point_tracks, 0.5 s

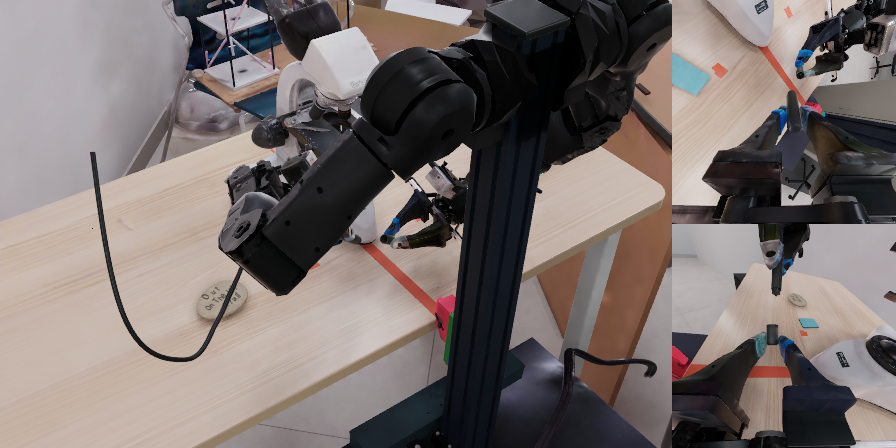R 88 23 1328, -86 47 -21, -51 -70 51, 15. L 12 19 1252, 59 31 74, 80 -32 -50, 15. Camera 953, 0 -76 -65
0: (456.6, 202.8, 1.354)
1: (398.8, 246.5, 1.319)
2: (386.7, 230.7, 1.337)
10: (292.4, 210.1, 1.163)
11: (353.6, 233.0, 1.244)
12: (334.5, 240.5, 1.261)

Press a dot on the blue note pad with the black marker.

0: (456.6, 202.8, 1.354)
1: (396.2, 243.0, 1.323)
2: (389.3, 234.0, 1.334)
10: (303.3, 212.7, 1.168)
11: (361.8, 233.7, 1.251)
12: (351.1, 238.1, 1.262)
